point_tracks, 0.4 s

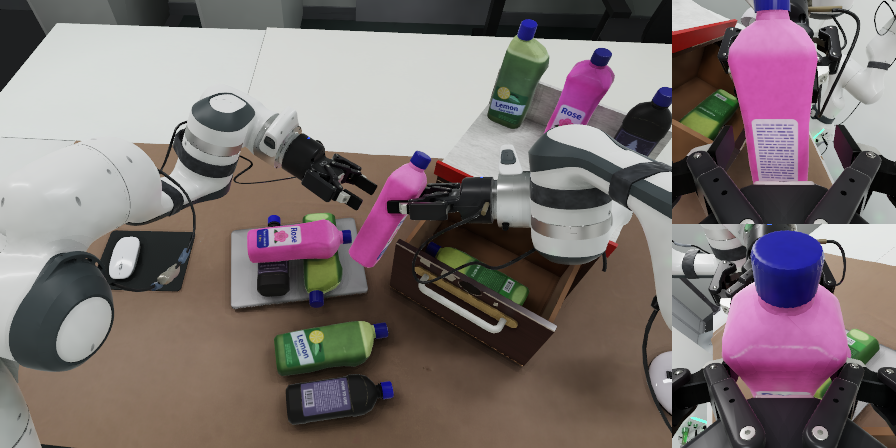R 105 -40 807, -91 -1 41, 40 -30 87, 74. L 57 -45 816, 84 54 -12, -35 35 -87, 88. Camera 924, -1 -60 -80
0: (466.6, 200.3, 0.758)
1: (387.9, 208.3, 0.766)
2: (403.2, 194.2, 0.848)
10: (312.1, 163.1, 0.831)
11: (359.1, 208.2, 0.769)
12: (376.9, 189.7, 0.863)

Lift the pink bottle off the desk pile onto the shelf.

0: (497.2, 191.3, 0.718)
1: (416.0, 195.5, 0.752)
2: (431.1, 187.6, 0.810)
10: (277.4, 151.6, 0.834)
11: (321.6, 198.8, 0.780)
12: (341.2, 180.4, 0.874)
